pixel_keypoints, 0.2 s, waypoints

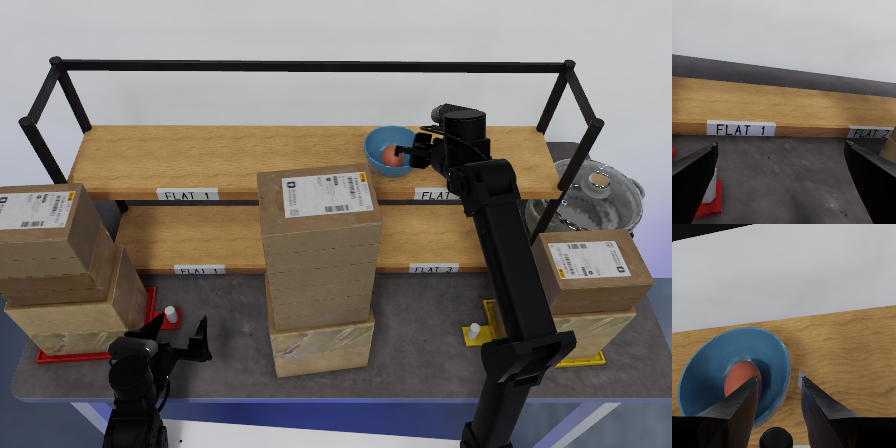R 172 -142 987, -16 -35 92, 97 11 21, 31. L -302 189 1051, 21 -67 71, 97 4 -25, 91. Camera 1084, 2 -61 -79

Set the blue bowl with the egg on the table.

R613406512579382512601388510
